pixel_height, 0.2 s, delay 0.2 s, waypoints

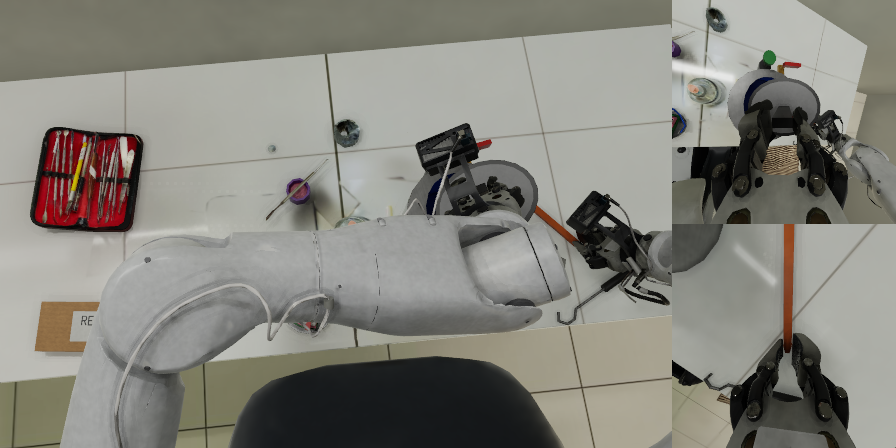R 454 976 224, -37 87 34, 69 1 73, 12. L 200 714 237, 13 78 61, 89 -36 27, 25. Camera 993, 0 97 26, 100 0 0

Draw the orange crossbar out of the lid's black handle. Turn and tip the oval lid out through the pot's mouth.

R580241019500499500512 L480191279500500500475
